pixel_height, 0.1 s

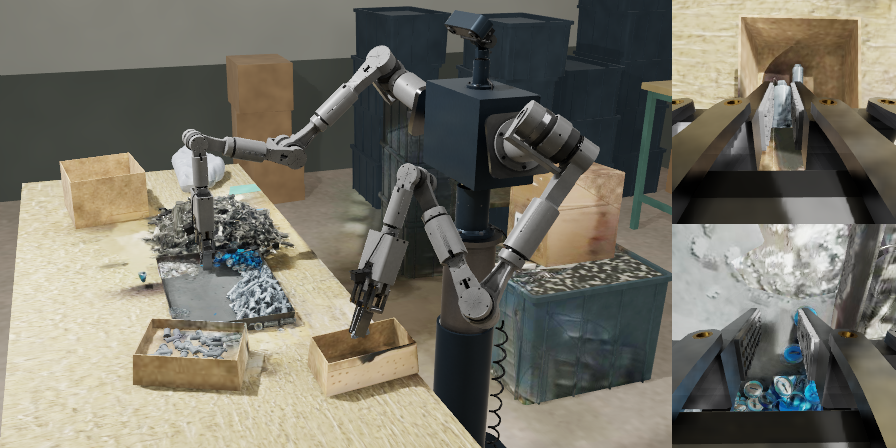R -349 822 1951, 0 100 -1, -35 1 94, 28. L 46 743 1423, -31 89 -32, -44 16 88, 12. Camera 845, 0 34 94, 100 0 0

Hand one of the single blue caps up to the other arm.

R206260030500500500499 L359328102500500500492
